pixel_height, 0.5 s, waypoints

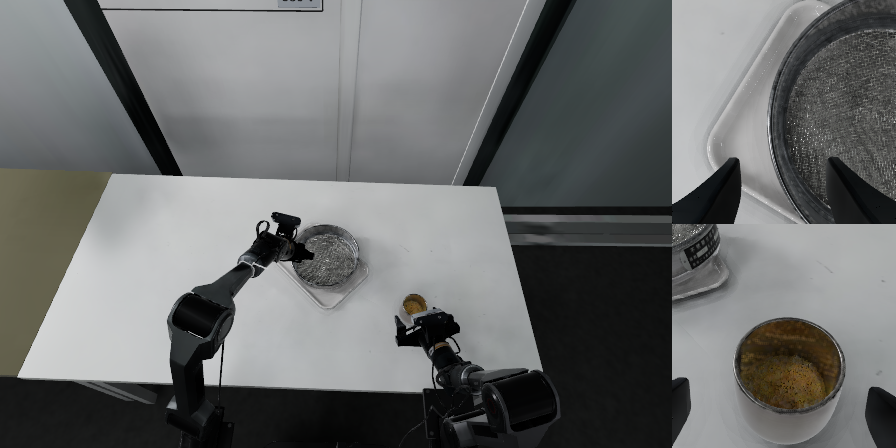R 232 984 355, -18 53 83, 98 0 22, 100. L -116 967 545, 11 89 44, 97 1 -26, 48. Camera 1058, 1 83 55, 100 -2 0

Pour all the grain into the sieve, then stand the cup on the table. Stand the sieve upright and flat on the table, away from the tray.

R413313047501500500500 L293249057503499499499
